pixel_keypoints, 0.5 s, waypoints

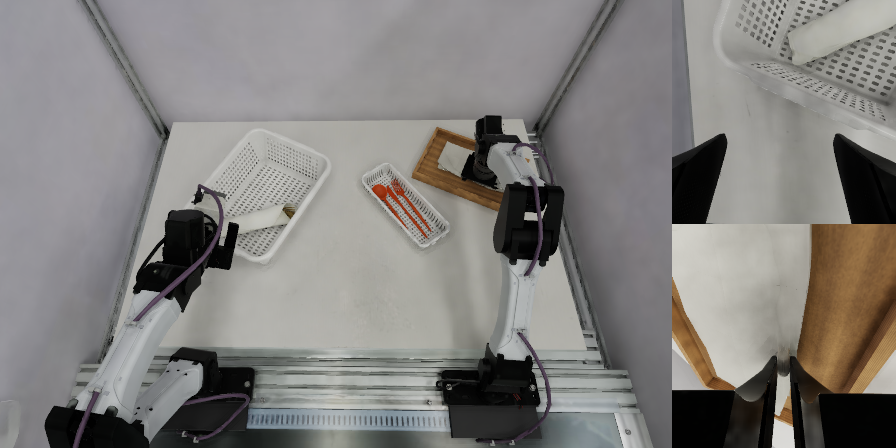R 370 -137 1154, 24 17 95, -39 92 -7, 9. L -293 44 918, -11 -35 93, 96 21 19, 85. Camera 983, -3 -48 -87

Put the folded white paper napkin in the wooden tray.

R633402496631416496628426498 L358565500
